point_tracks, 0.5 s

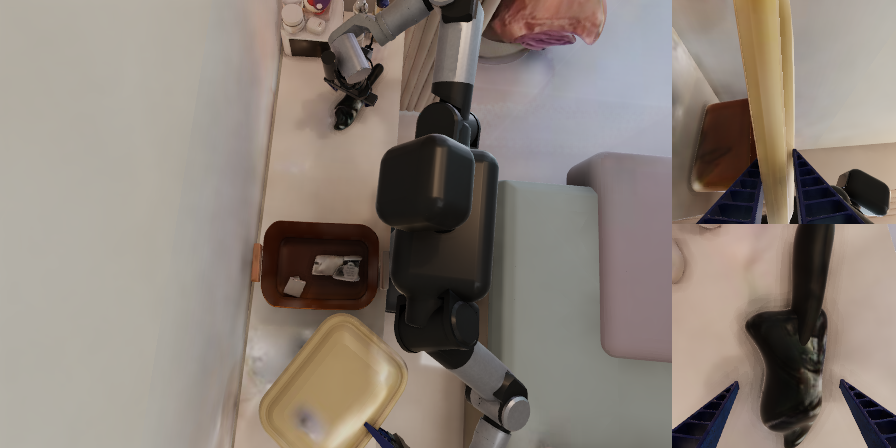R 49 -400 1271, 9 -1 100, 88 48 -7, 103. L 70 459 925, -77 -64 4, 5 -13 -99, 27. Camera 1227, 0 -17 -98
0: (349.6, 84.0, 1.151)
1: (334.5, 88.0, 1.275)
2: (368.8, 105.7, 1.267)
10: (407.3, 459.2, 0.920)
11: (367.9, 428.3, 0.902)
12: (365.4, 421.0, 0.948)

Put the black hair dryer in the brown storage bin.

0: (351.2, 86.6, 1.175)
1: (337.3, 90.6, 1.299)
2: (370.0, 107.5, 1.289)
10: (407.3, 459.4, 0.920)
11: (367.1, 426.3, 0.915)
12: (366.0, 423.1, 0.935)
